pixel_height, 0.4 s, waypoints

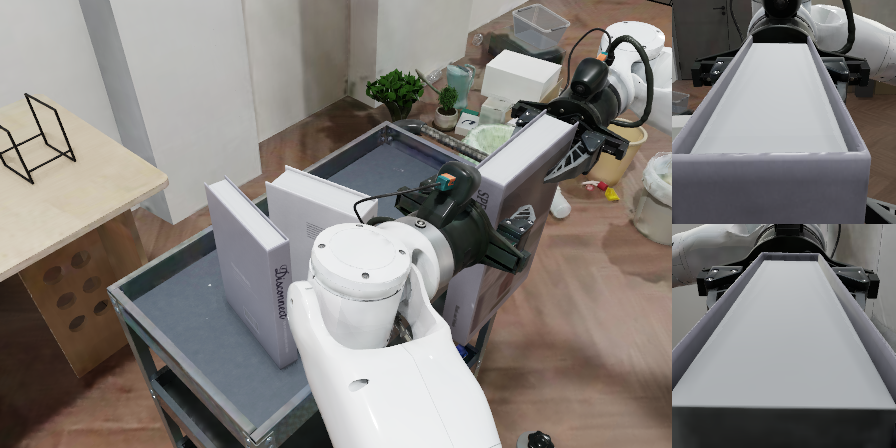R 232 388 530, -66 17 -73, -74 0 67, 42. L 180 389 470, 68 18 71, 72 0 -69, 60. Camera 678, 0 67 74, 100 0 0

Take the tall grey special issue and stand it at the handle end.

R547139293500512499458 L472221287501495500518
